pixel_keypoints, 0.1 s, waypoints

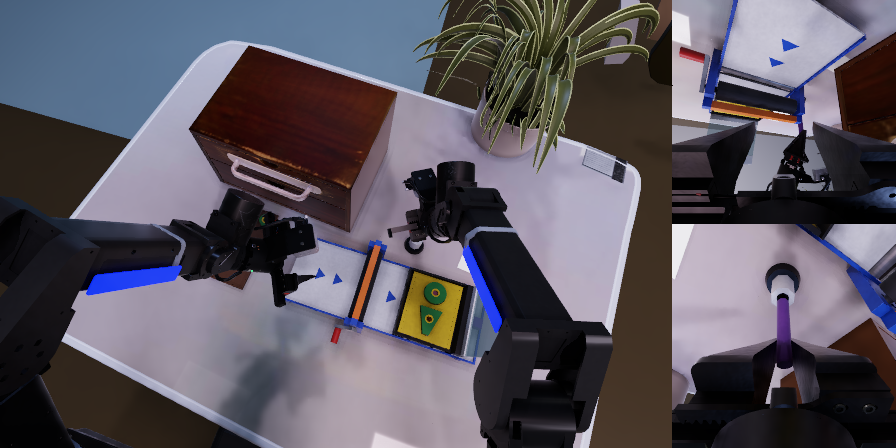R 177 1 756, -6 4 100, -98 20 -7, 12. L -54 70 684, 70 16 69, -18 -90 39, 60. Camera 803, -2 -39 -92

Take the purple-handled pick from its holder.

R605495491591498492580501493 L414541472467520477474585474
